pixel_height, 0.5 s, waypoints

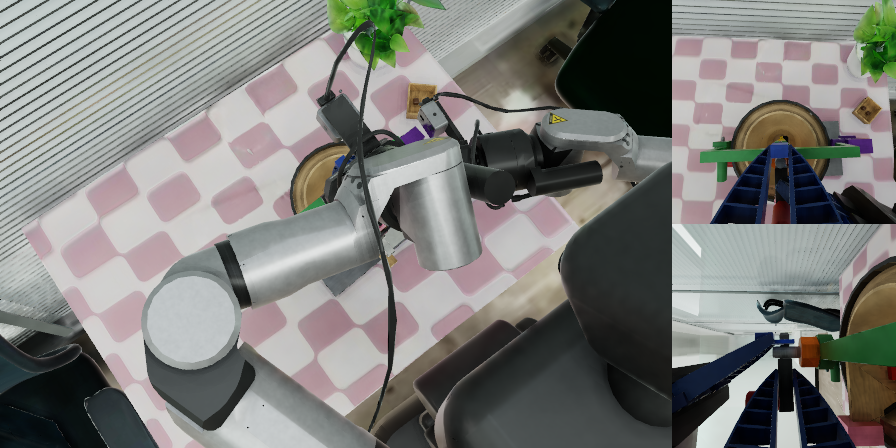R 41 859 273, -99 -1 -16, -2 100 4, 14. L 14 837 295, -31 85 43, 78 -4 63, 16. Camera 1120, 0 97 25, 100 0 0

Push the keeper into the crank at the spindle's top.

R365188261500500499513 L347169280500500500512
